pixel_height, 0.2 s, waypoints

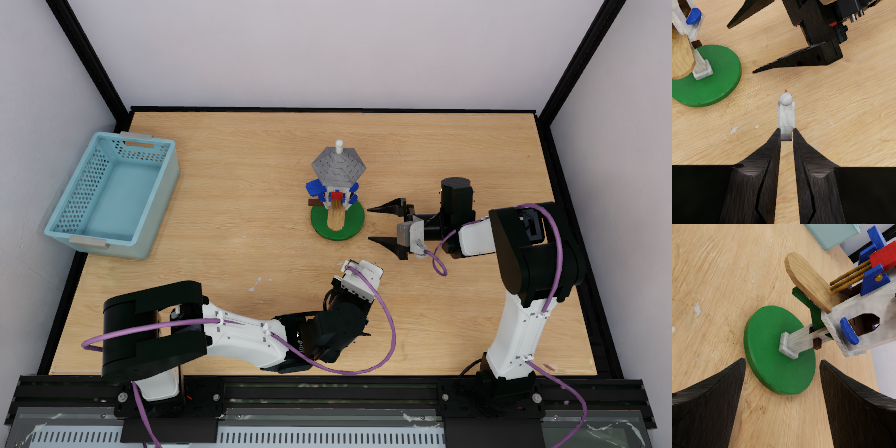R 89 879 502, -99 14 4, -7 -68 73, 60. L 67 840 357, 46 21 86, 88 5 -48, 9. Camera 963, 1 87 50, 100 -1 0

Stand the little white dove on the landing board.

R373225084500500500501 L345254150500472496491
